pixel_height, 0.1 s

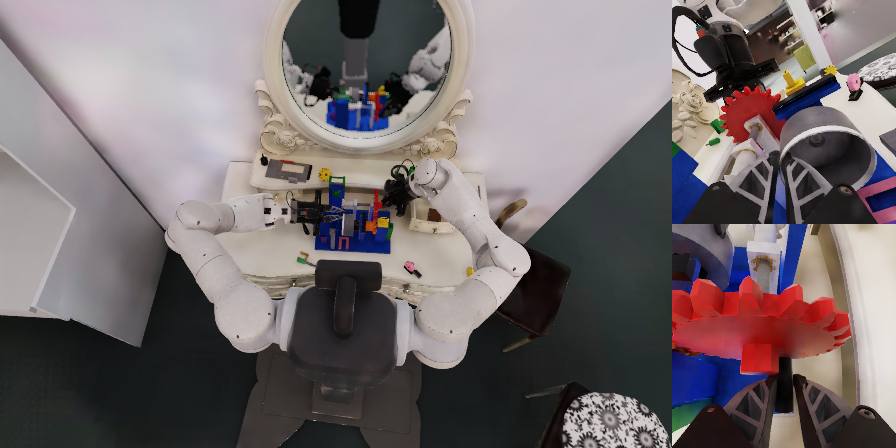R 175 1153 684, -50 86 11, 6 -9 99, 15. L 32 1131 636, 97 22 5, -7 51 -86, 2. Camera 1242, 1 88 47, 100 -1 0

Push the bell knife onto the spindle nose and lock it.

R385205089500500500497 L344215112509500499498
